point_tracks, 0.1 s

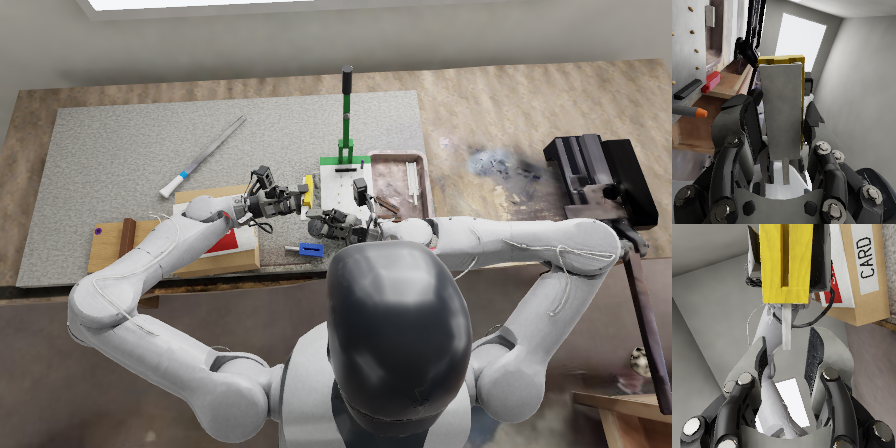R -60 -13 869, -93 -24 27, 9 57 81, 34. L -76 -75 914, 96 -26 7, -9 -56 -83, 34. Camera 1015, -1 -34 -94
0: (358.6, 231.3, 0.836)
1: (309.0, 211.8, 0.847)
2: (312.4, 225.2, 0.891)
10: (258.5, 206.2, 0.905)
11: (303.7, 187.1, 0.891)
12: (307.1, 200.7, 0.936)

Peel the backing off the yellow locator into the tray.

0: (354.9, 229.8, 0.839)
1: (306.8, 214.8, 0.864)
2: (308.0, 219.8, 0.880)
10: (258.5, 206.1, 0.905)
11: (304.2, 188.7, 0.896)
12: (306.8, 199.1, 0.931)
